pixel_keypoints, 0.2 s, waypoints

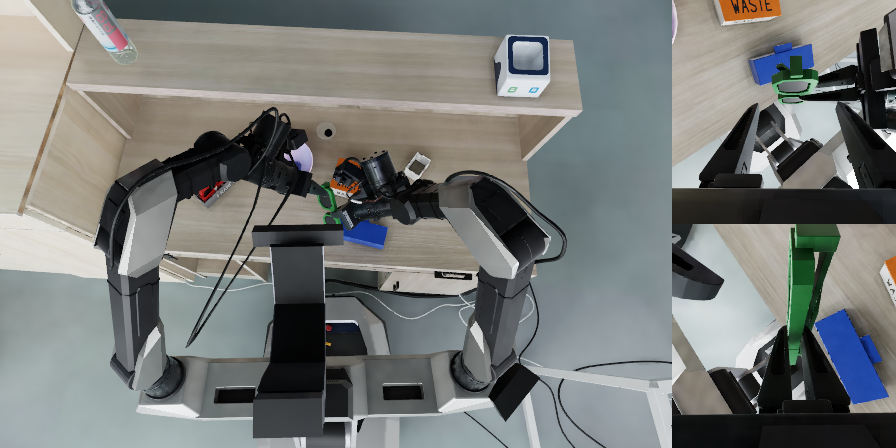R 1 -28 865, -67 10 74, 59 -53 61, 10. L -55 -74 812, 58 18 80, 77 21 -60, 65. Camera 1002, -1 -30 -95

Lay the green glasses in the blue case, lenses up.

R539471500498485504503479497 L442430525495459520465451524
